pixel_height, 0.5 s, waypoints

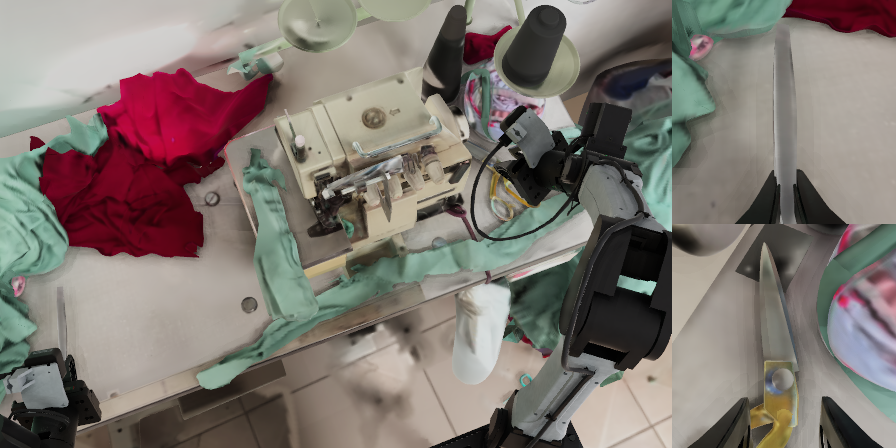R 274 1013 460, -45 75 49, 68 -6 73, 35. L -394 1025 141, -16 51 85, 98 -1 19, 8. Camera 1059, 0 94 33, 100 0 0

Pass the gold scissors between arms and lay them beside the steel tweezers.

R502161032495500502501 L067365027501500502492
